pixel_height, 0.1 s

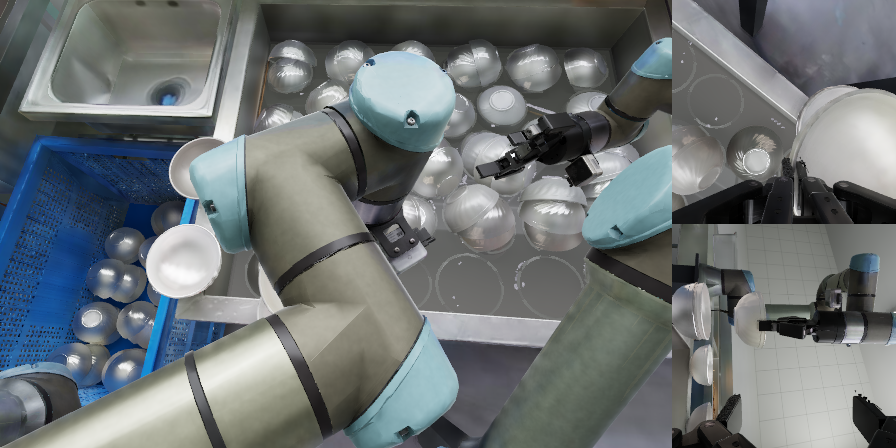R 231 548 301, -91 -24 -34, 22 -97 9, 87. L -11 526 141, -15 98 -11, -82 -19 -54, 4. Camera 901, -5 94 33, 100 5 0

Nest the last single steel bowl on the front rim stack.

R494157354500500500501 L330278328495499509496
